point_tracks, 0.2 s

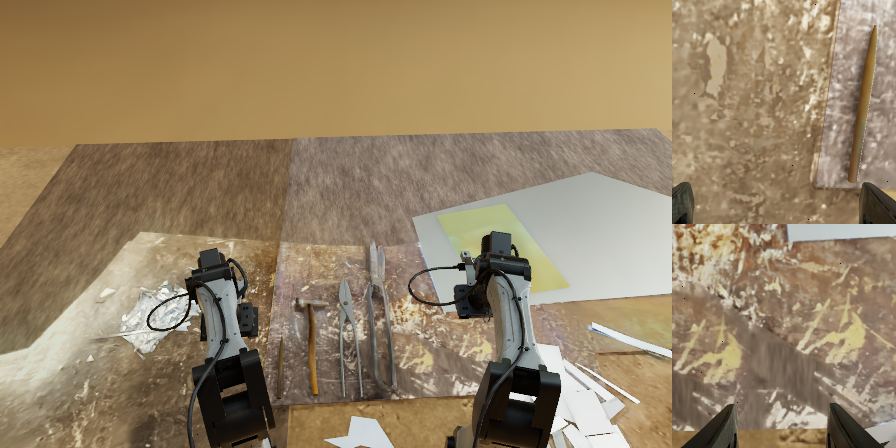R 301 195 988, -2 45 89, 100 -3 4, 42. L -228 250 986, -1 60 80, 99 -7 7, 73. Camera 1016, 0 -74 -67
0: (486.5, 293.8, 0.881)
1: (455.6, 310.9, 0.987)
2: (482.6, 309.7, 0.989)
10: (224.5, 311.4, 0.890)
11: (255.6, 332.9, 0.989)
12: (213.7, 336.7, 0.983)

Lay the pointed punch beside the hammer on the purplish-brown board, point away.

0: (486.5, 293.8, 0.881)
1: (455.5, 310.9, 0.987)
2: (482.6, 309.7, 0.990)
10: (198.0, 300.8, 0.844)
11: (238.1, 316.3, 0.952)
12: (187.2, 318.3, 0.949)
